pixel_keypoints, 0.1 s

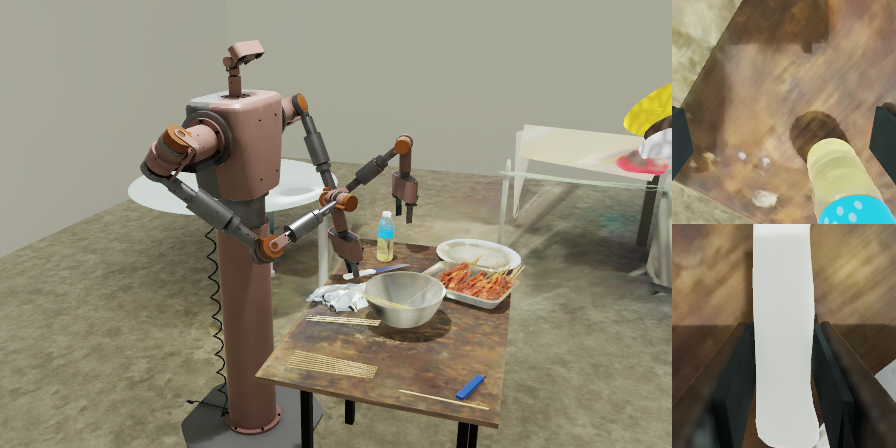R 60 166 2051, 23 85 47, 53 29 -80, 23. L 256 -29 2272, 2 93 38, 36 34 -87, 78. Camera 890, 0 -94 -34

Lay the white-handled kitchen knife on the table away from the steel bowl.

R510534502516576498519579507 L568443500573495500562482500
